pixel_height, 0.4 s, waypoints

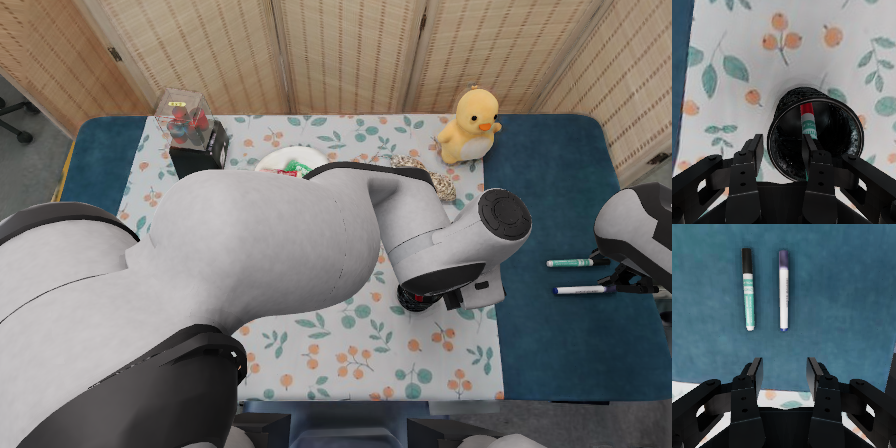R 475 675 205, 0 100 0, 3 0 -100, 40. L 195 749 208, -1 100 4, -97 0 -22, 36. Camera 861, -1 92 40, 100 1 0

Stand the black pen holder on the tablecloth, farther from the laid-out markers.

R604267187500500500501 L443279095495501499500
